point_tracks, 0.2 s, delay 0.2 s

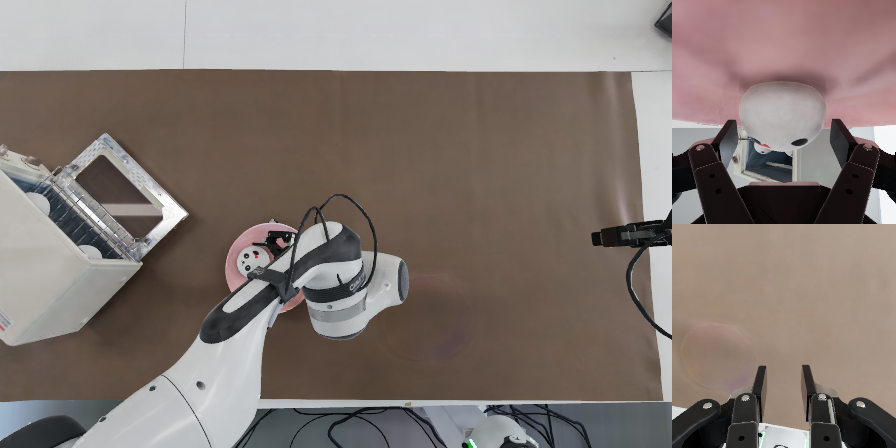R 427 22 570, -15 12 98, 99 -6 16, 29. L -177 84 789, -84 -3 54, -10 99 -10, 76. Camera 879, 0 -11 -99
0: (694.1, 229.9, 0.453)
1: (595.0, 239.1, 0.567)
2: (622.3, 236.9, 0.574)
10: (297.6, 267.9, 0.723)
11: (251.5, 285.2, 0.784)
12: (256.8, 240.6, 0.793)

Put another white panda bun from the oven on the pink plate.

0: (694.1, 230.1, 0.453)
1: (595.0, 239.1, 0.567)
2: (622.3, 236.9, 0.574)
10: (257.9, 240.2, 0.693)
11: (224.7, 279.1, 0.753)
12: (212.9, 231.6, 0.763)
